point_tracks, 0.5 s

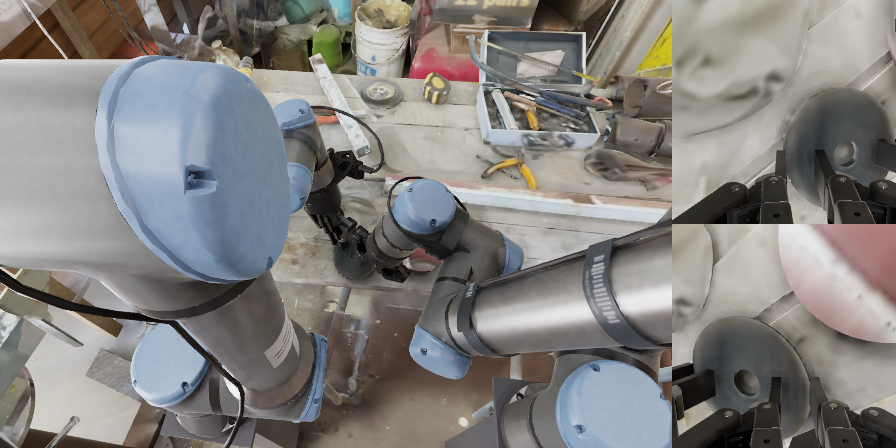R 70 84 829, -17 36 92, 72 68 -13, 21. L 8 37 862, 27 69 68, 69 35 -63, 21. Camera 764, -6 -55 -83
0: (386.9, 247.1, 0.719)
1: (363.0, 257.9, 0.832)
2: (377.7, 271.8, 0.826)
10: (323.2, 200.4, 0.781)
11: (346.3, 245.0, 0.849)
12: (333.0, 237.6, 0.875)

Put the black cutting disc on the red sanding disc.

0: (389.8, 242.5, 0.708)
1: (364.9, 253.7, 0.821)
2: (379.6, 267.8, 0.816)
10: (325.9, 196.4, 0.771)
11: (349.0, 241.9, 0.839)
12: (335.5, 234.6, 0.865)
